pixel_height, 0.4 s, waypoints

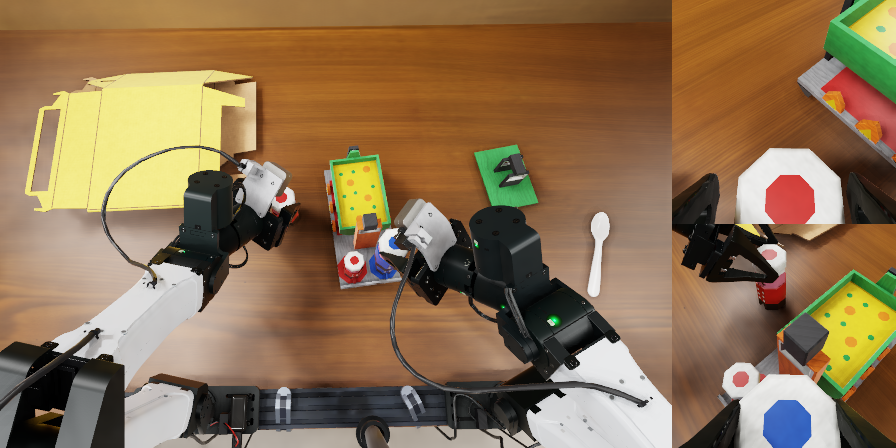R 90 617 169, -64 61 47, 59 0 81, 44. L -94 704 274, 46 62 64, 82 -2 -58, 63. Camera 791, 0 95 31, 100 0 0

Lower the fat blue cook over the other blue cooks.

R397247160499500500489 L280199087500501500501
